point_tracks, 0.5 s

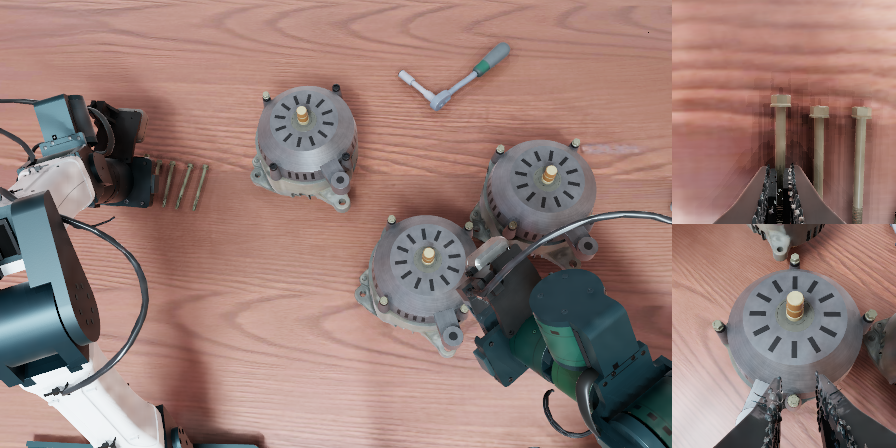R 147 75 735, -44 -31 84, 77 -61 17, 18. L -283 -63 1012, 11 -7 99, 99 9 -11, 3. Camera 921, -7 -35 -93
0: (557.7, 349.0, 0.633)
1: (463.5, 307.4, 0.731)
2: (490.3, 284.7, 0.738)
10: (102.3, 180.9, 0.893)
11: (146.9, 180.8, 1.010)
12: (131.6, 179.5, 1.013)

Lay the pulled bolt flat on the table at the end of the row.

0: (558.1, 348.8, 0.634)
1: (463.8, 307.3, 0.732)
2: (490.9, 284.4, 0.738)
10: (102.0, 181.9, 0.893)
11: (151.3, 182.8, 1.010)
12: (127.3, 180.8, 1.014)
